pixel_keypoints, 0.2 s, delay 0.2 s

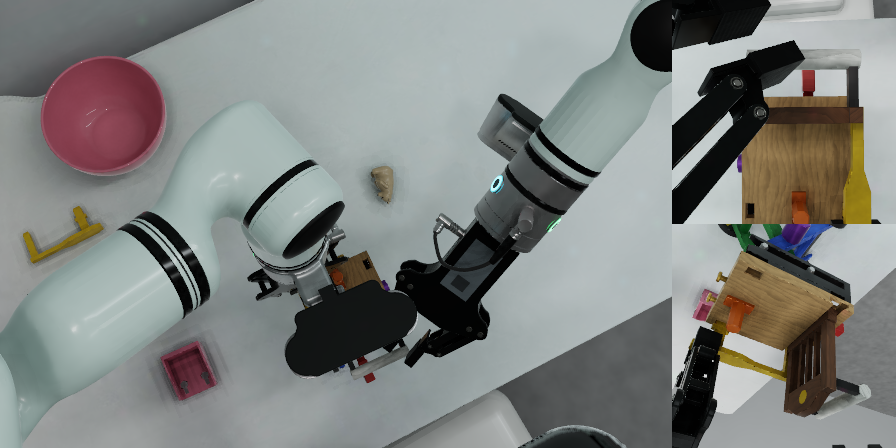R 61 105 698, -52 73 44, 81 59 -2, 15. L -34 54 785, 1 23 97, -91 40 -9, 15. Camera 949, 0 -23 -97

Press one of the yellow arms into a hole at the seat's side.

R652532499555664500584696500 L458548508456589508474576506
